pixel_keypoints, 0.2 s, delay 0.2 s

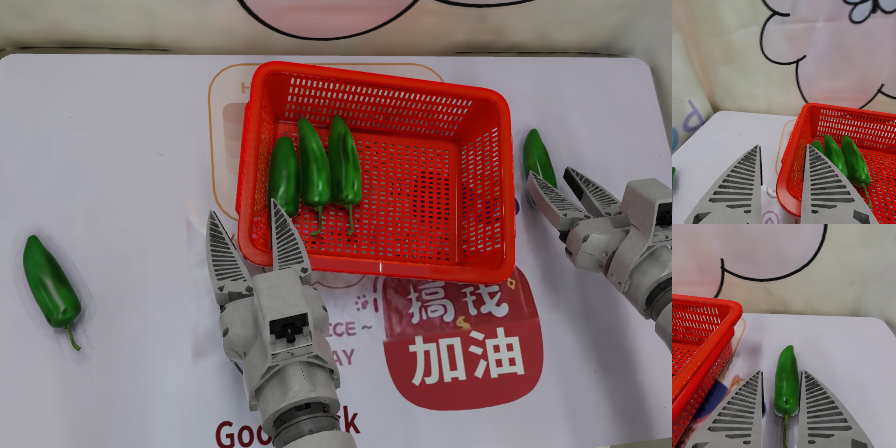R 301 -61 848, -25 -57 78, 97 -12 22, 48. L -100 -5 671, -30 -71 63, 95 -19 23, 57. Camera 799, 18 -25 -95

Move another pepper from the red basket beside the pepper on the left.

R766510500692438499738431501 L509563538516439539447453540
